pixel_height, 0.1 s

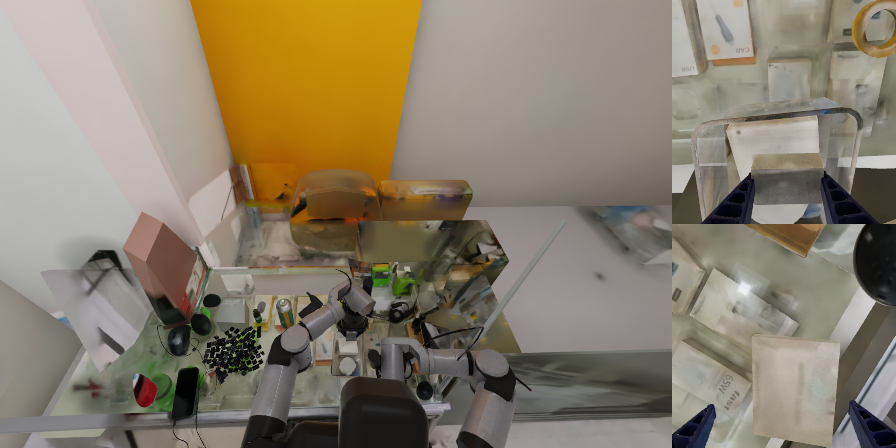R 228 1165 336, 22 97 13, 53 0 -85, 86. L 81 1140 493, 0 100 0, 100 0 0, 43. Camera 1227, 1 71 70, 100 -2 0

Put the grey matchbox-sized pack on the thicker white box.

R393382053500504500499 L351334088500499500482
